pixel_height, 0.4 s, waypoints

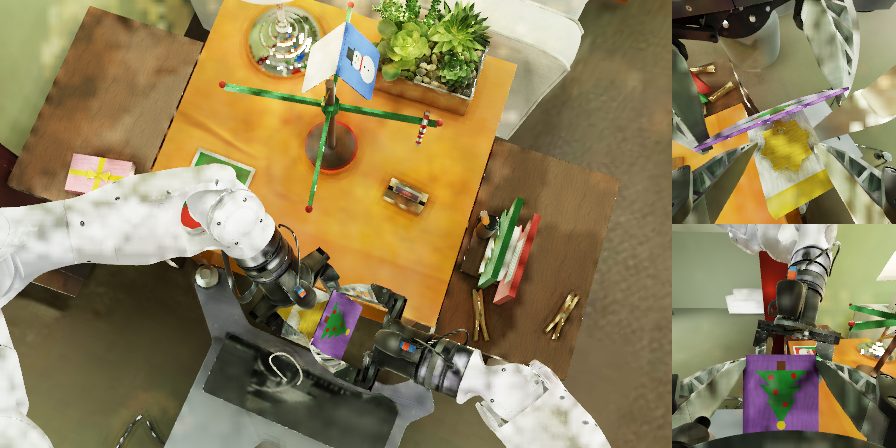R -7 1110 98, -88 29 37, 39 1 92, 95. L -37 1168 115, 40 82 -42, -72 -1 -70, 73. Camera 1336, 0 98 22, 100 0 0

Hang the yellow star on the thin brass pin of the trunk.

R332322225500500500459 L316317157500500500499
